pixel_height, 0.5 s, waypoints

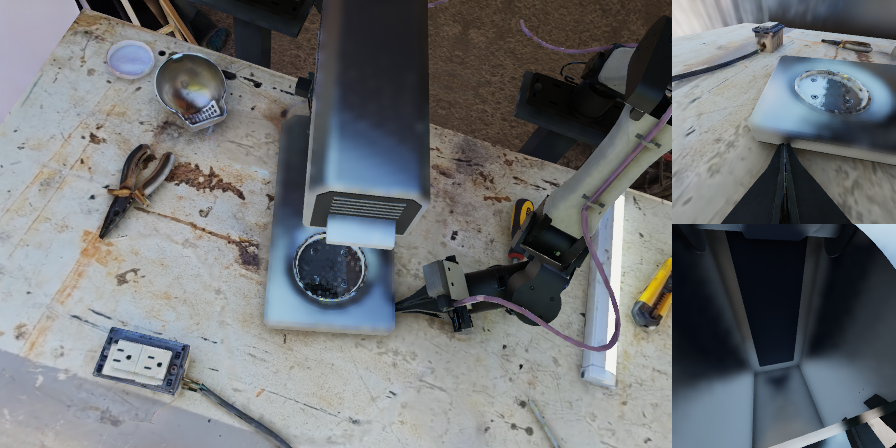R 94 671 452, -24 21 -95, -97 -2 24, 85. L 192 747 216, -91 40 -12, -14 -2 99, 0. Camera 761, 12 90 41, 99 -13 0

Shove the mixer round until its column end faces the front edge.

R347128101497506501460 L395304013500503500500
